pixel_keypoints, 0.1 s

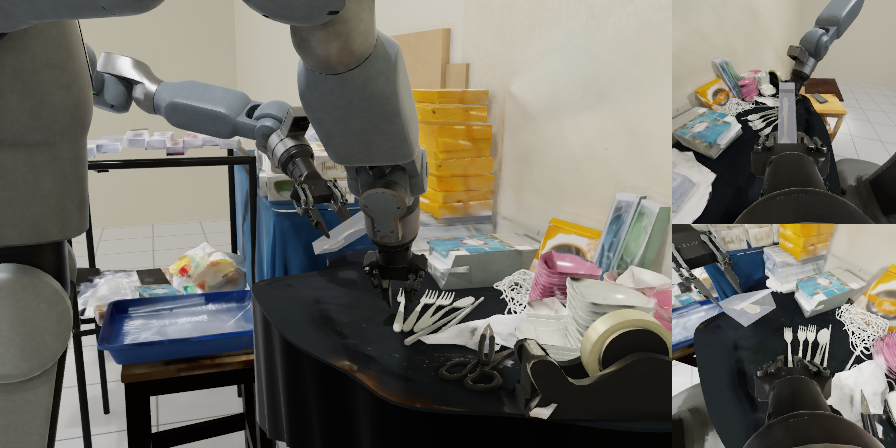R 100 127 978, 12 66 74, 98 6 -21, 24. L 4 13 1070, 43 72 -54, -86 12 -50, 46. Camera 379, 0 -97 -24

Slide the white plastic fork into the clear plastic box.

R559555501547622501578625500 L475440500489514502516508498
